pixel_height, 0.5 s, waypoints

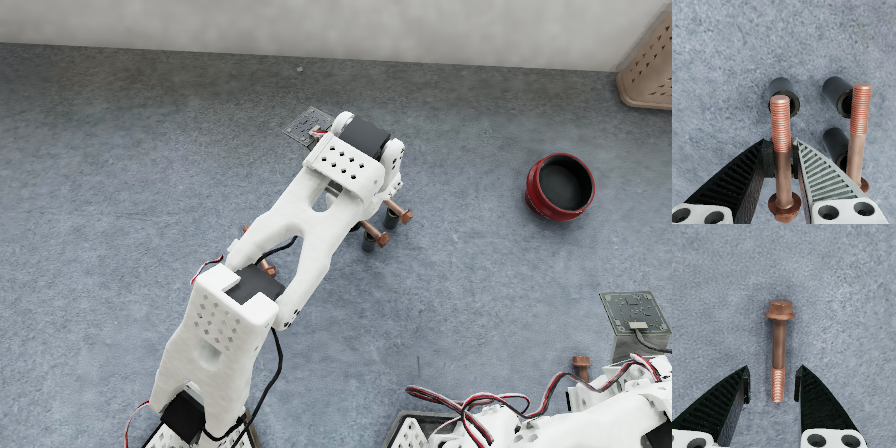R 274 408 -3, 26 96 7, 97 -26 -4, 18. L 43 393 192, 5 100 8, 69 -9 72, 9. Camera 451, 2 91 40, 100 -2 0

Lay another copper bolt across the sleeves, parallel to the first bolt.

R606402041500499500501 L365210058500500500491
